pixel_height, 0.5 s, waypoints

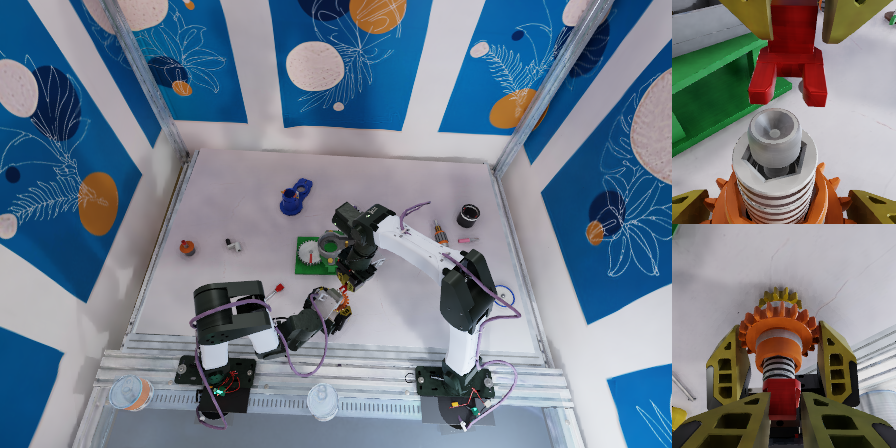R 54 869 379, -25 94 -25, 69 -1 -73, 12. L 27 948 357, 63 35 69, 74 0 -68, 64. Camera 991, 2 84 55, 100 -3 0

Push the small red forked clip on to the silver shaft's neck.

R347283120502500499488 L337301044500500500487
